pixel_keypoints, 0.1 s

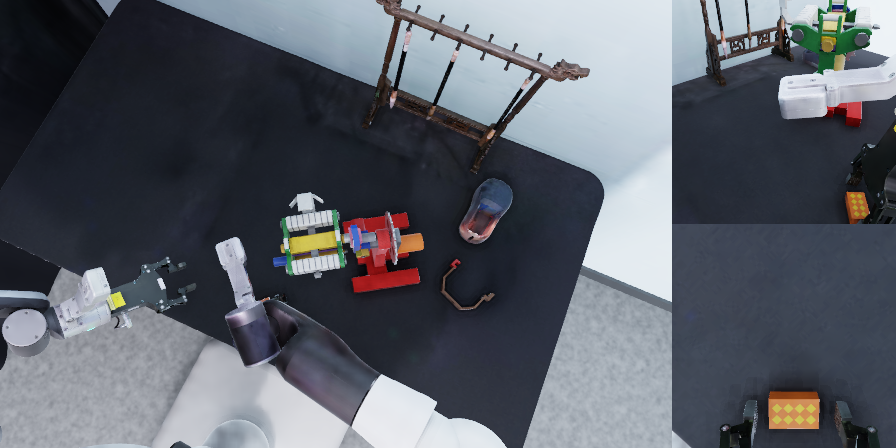R -148 164 991, -10 0 100, 93 -36 9, 62. L -283 100 918, 80 -28 54, 45 86 -22, 36. Camera 1029, 0 -24 -97

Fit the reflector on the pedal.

R423640508406635507446611508 L281616500355603499341559501
